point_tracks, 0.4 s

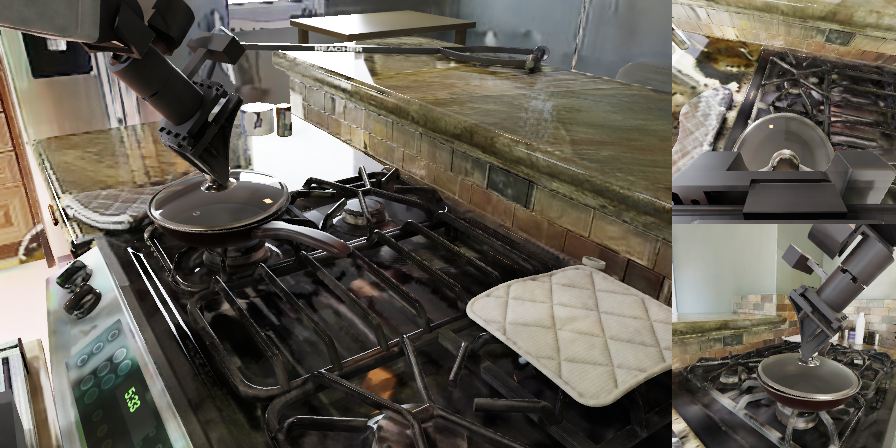R -172 -70 800, 51 49 71, 67 30 -68, 37. Camera 445, 0 -89 -45
0: (148.9, 120.6, 0.715)
1: (202.3, 168.7, 0.820)
2: (223.5, 178.5, 0.781)

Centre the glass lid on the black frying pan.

0: (161.9, 94.4, 0.717)
1: (216.2, 152.7, 0.809)
2: (223.5, 156.3, 0.795)
